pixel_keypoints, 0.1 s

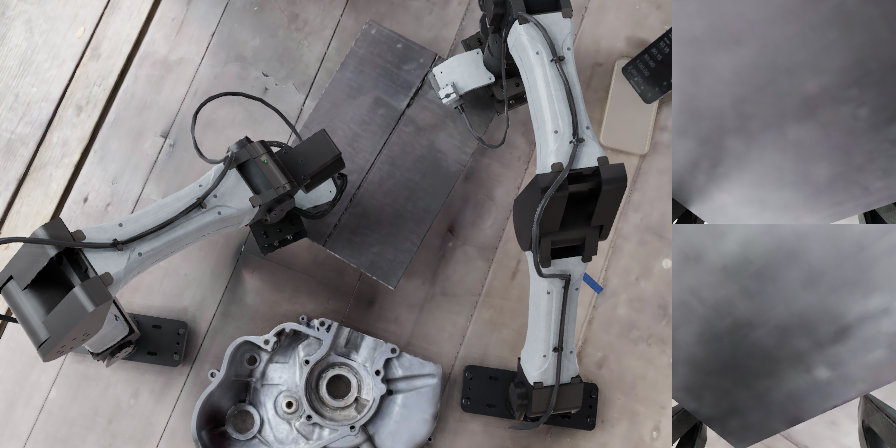R 237 -206 1020, 9 20 98, -38 -90 22, 75. L -99 -19 998, -8 10 99, 41 91 -6, 75. Camera 1066, 0 -15 -99

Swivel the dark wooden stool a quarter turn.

R656234510653323513624246506 L439475498460538495431455500
